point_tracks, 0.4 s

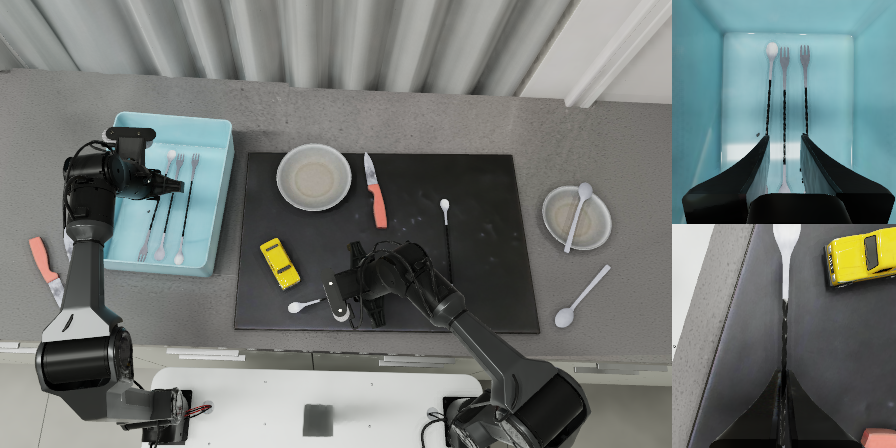R 34 125 882, -30 29 91, -29 -94 21, 4. L -346 -71 879, -2 2 100, 100 7 2, 24. Camera 921, 3 -38 -93
0: (378.0, 278.2, 0.773)
1: (355.7, 296.2, 0.879)
2: (352.1, 284.1, 0.884)
10: (123.9, 178.9, 0.759)
11: (163.3, 187.2, 0.879)
12: (140.0, 185.4, 0.878)

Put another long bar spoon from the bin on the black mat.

0: (381.0, 278.4, 0.765)
1: (357.4, 294.8, 0.872)
2: (354.3, 284.5, 0.876)
10: (123.9, 178.9, 0.759)
11: (163.3, 187.2, 0.879)
12: (139.9, 185.4, 0.878)
